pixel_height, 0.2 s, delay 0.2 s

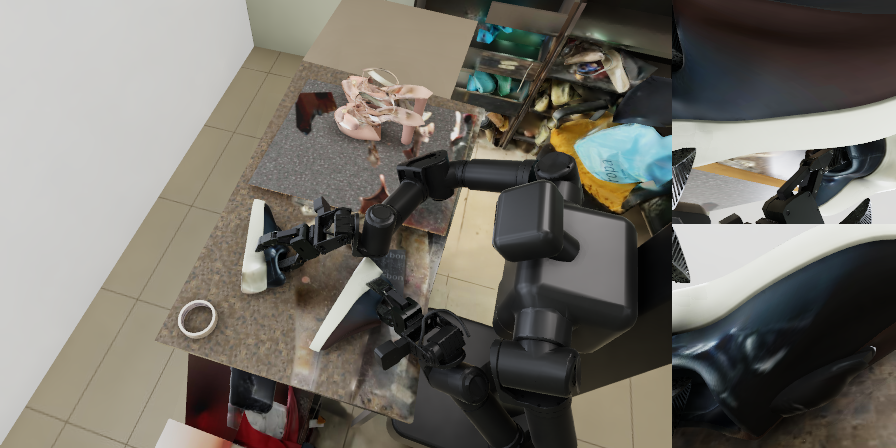R -195 1032 505, -86 50 -12, 52 83 -21, 70. L 90 1031 414, -56 49 67, -21 -86 46, 60. Camera 1101, 0 86 51, 100 0 0

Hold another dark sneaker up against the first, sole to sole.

R255257082500500501473 L364287084500498500477
